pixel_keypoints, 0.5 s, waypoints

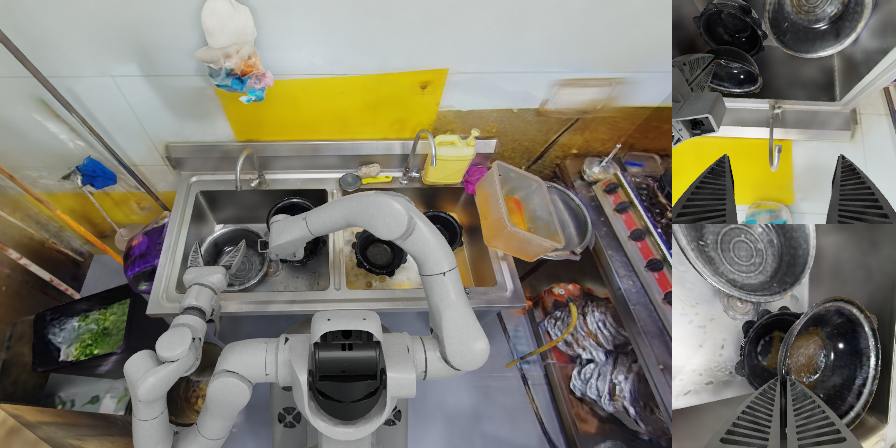R -142 64 1233, -4 2 100, -4 -100 2, 4. L -323 59 982, -1 -61 79, -100 4 2, 119. Camera 1339, 1 -51 -86

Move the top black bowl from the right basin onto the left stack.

R460551568463549562463544561 L374578500362533500409530500
